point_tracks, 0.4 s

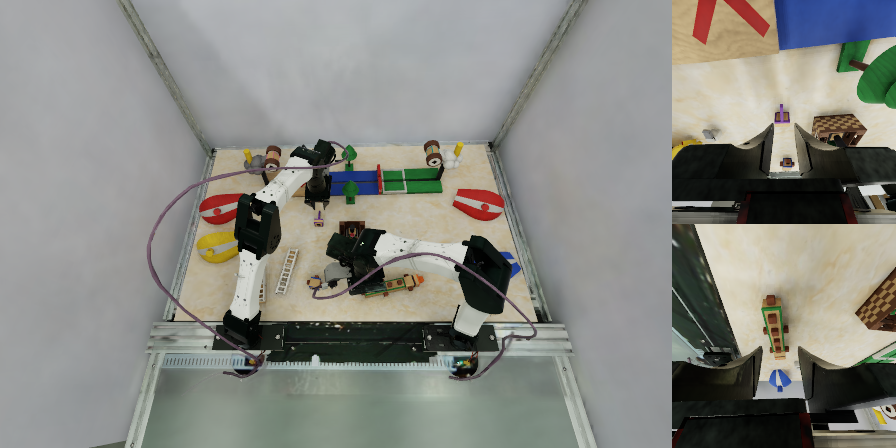R 117 164 918, 5 45 89, -13 -88 45, 54. L -57 -61 1070, 8 32 94, 99 4 -10, 31. Camera 972, -4 -49 -87
0: (378.7, 265.9, 0.811)
1: (378.2, 291.8, 0.901)
2: (373.4, 267.5, 0.935)
10: (314.4, 191.8, 0.956)
11: (326.9, 206.5, 1.067)
12: (312.1, 206.0, 1.072)

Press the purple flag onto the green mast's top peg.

0: (380.1, 269.5, 0.822)
1: (380.2, 296.0, 0.909)
2: (373.3, 272.3, 0.945)
10: (314.0, 192.7, 0.958)
11: (325.6, 207.9, 1.069)
12: (310.8, 207.5, 1.073)
